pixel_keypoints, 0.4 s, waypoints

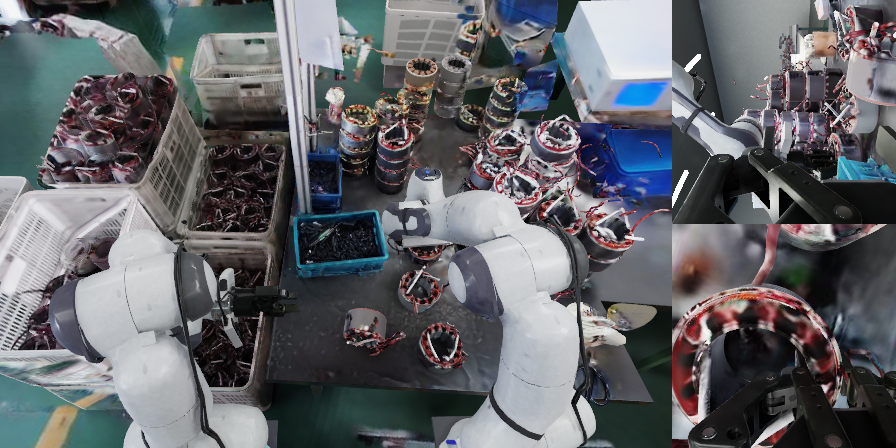R 241 77 1297, 2 61 79, -100 8 -4, 24. L -100 205 1043, 100 -2 0, 1 57 82, 80. Camera 1163, -1 -57 -82

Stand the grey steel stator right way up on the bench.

R577497502583528504560531502 L417617500464628503461603497
